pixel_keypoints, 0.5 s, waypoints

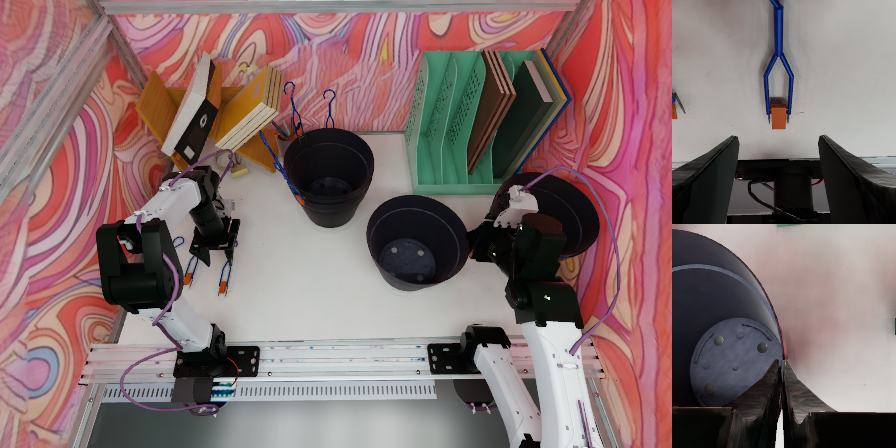R 304 23 729, -11 -52 85, 98 8 17, 2. L -307 94 855, 2 61 79, 100 -1 -1, 57. Camera 849, -1 -50 -86

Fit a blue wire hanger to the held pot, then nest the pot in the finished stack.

R659569517628519516635520514 L375523546403568528372568528
